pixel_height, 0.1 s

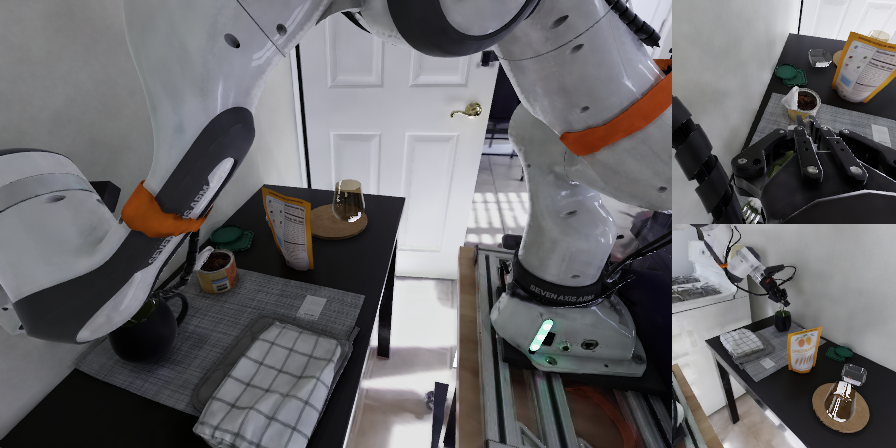R -331 350 466, 7 58 81, 100 -1 -7, 14. Camera 534, -2 54 84, 100 4 0

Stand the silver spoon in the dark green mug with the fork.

R150267162500499501487
